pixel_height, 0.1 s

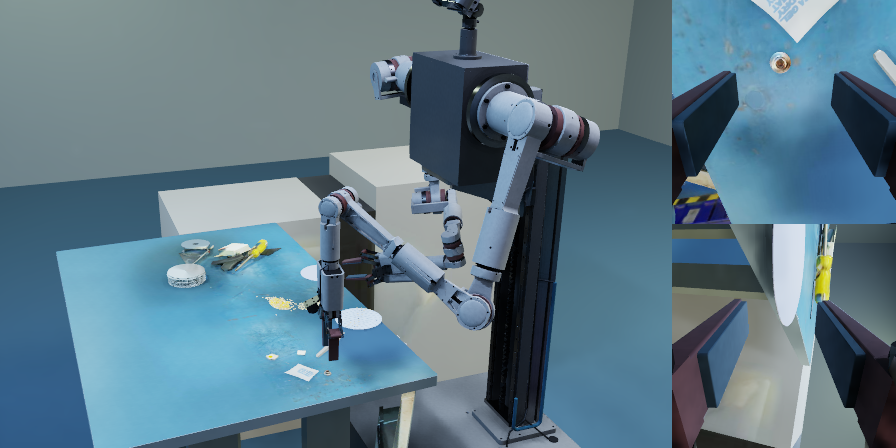R 37 872 2017, -88 25 41, -23 -97 11, 39. L -12 824 1483, 0 100 0, -21 0 98, 54. Camera 883, 0 34 94, 100 0 0

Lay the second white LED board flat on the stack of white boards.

R349270011500500500501 L330349059500500500501
